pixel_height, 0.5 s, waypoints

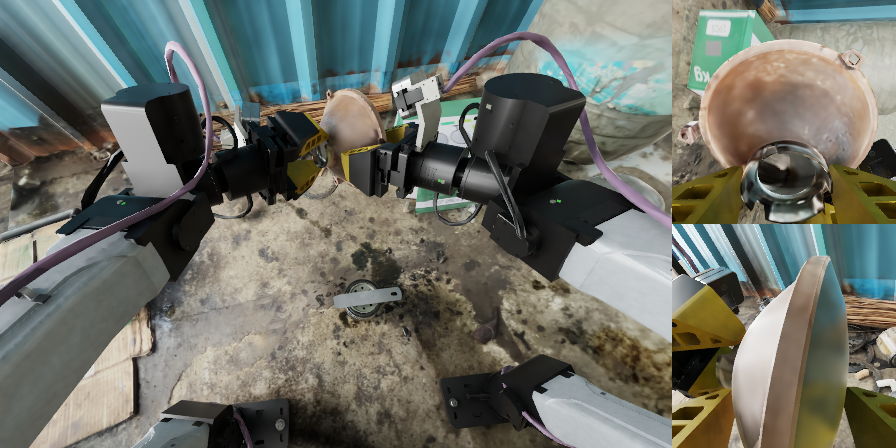R 29 287 262, -81 26 52, 58 33 74, 63. L -35 284 260, 80 27 54, 22 -96 16, 48. Camera 549, -3 89 45, 100 3 0

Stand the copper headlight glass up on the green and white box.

R362151262500499500459 L302156271500500500520
